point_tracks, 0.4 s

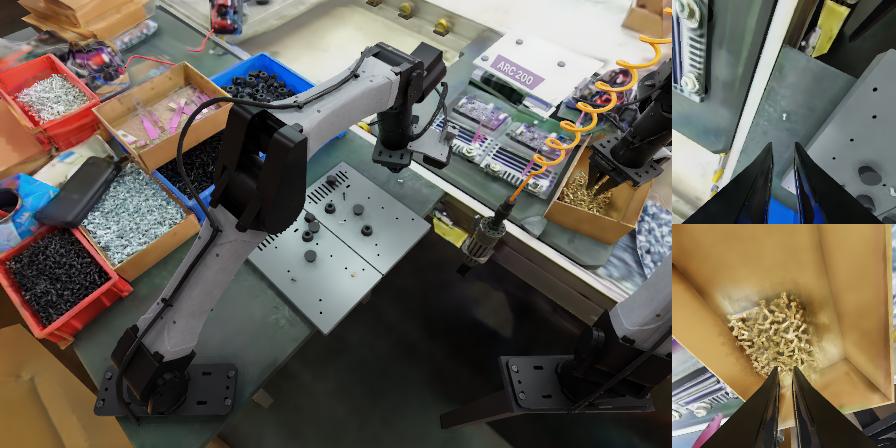R 507 -69 708, -2 55 83, 44 75 -49, 16. L 122 -122 725, 18 37 91, -27 91 -31, 24. Camera 614, 0 -54 -84
0: (640.7, 143.0, 0.608)
1: (589.1, 181.9, 0.717)
2: (603.7, 195.0, 0.699)
10: (395.1, 125.8, 0.616)
11: (394.8, 172.1, 0.719)
12: (399.7, 153.3, 0.732)

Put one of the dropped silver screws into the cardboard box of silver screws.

10: (398.8, 130.3, 0.620)
11: (396.5, 175.6, 0.723)
12: (401.9, 156.7, 0.737)
